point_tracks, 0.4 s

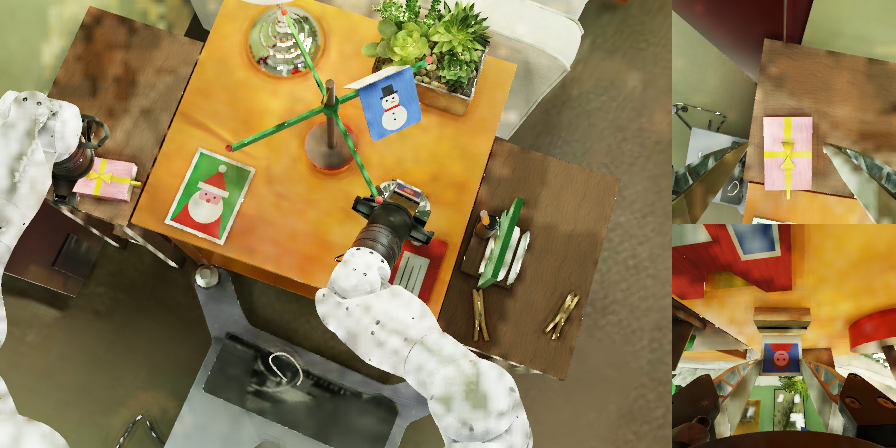R 132 -63 1299, 38 -58 72, -89 -45 10, 53. L -464 -96 1329, -14 18 97, 15 -97 20, 96. Camera 1336, 0 -22 -98
0: (387.9, 228.2, 1.212)
1: (427.9, 198.2, 1.295)
2: (391.3, 180.1, 1.303)
10: (68.7, 154.3, 1.212)
11: (90.2, 142.1, 1.341)
12: (76.1, 202.2, 1.318)

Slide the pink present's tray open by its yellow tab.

0: (387.7, 228.2, 1.212)
1: (417.5, 193.2, 1.297)
2: (401.3, 185.2, 1.301)
10: (67.2, 150.8, 1.213)
11: (88.1, 140.1, 1.342)
12: (73.1, 199.7, 1.317)
